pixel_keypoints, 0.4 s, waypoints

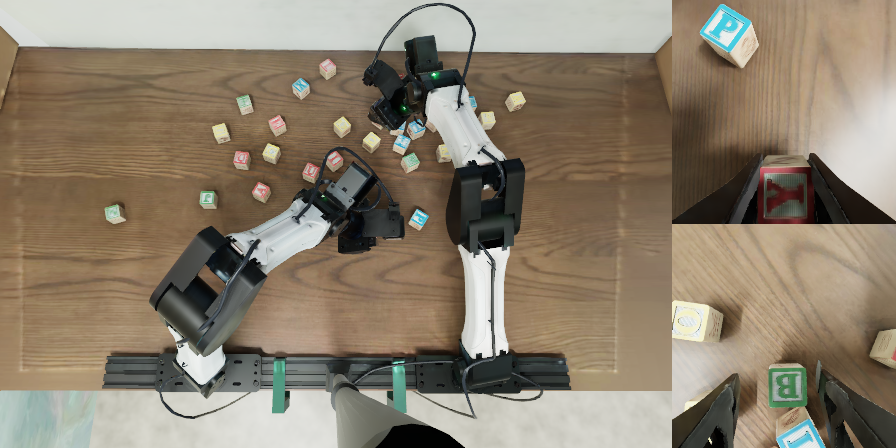R 99 -259 972, -41 -7 91, 64 -73 24, 50. L 78 26 900, 51 25 83, 0 96 -28, 29. Camera 909, 1 -30 -95

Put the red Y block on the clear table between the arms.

R571323533535352530552325529 L510499518537532518538506514
